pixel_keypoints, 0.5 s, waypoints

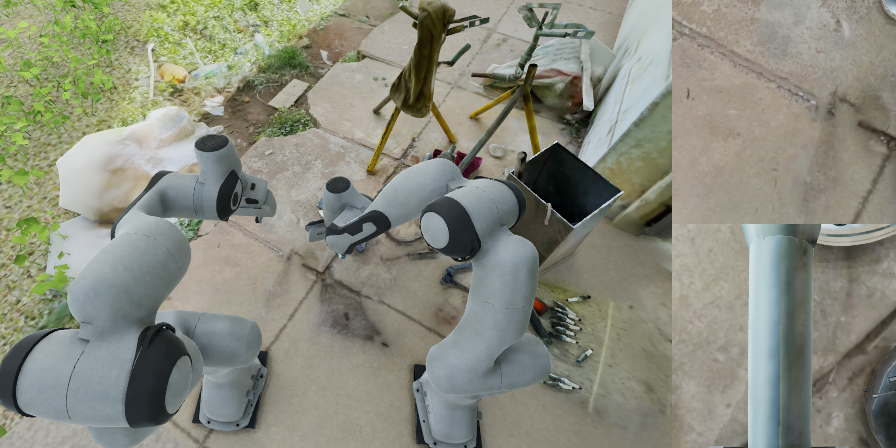R 3 47 1222, -1 55 84, 96 -22 16, 21. L -257 -16 978, 0 54 84, 100 6 -4, 78. Camera 1134, 1 -55 -83

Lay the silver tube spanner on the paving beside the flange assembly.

R492492527488523524497517526
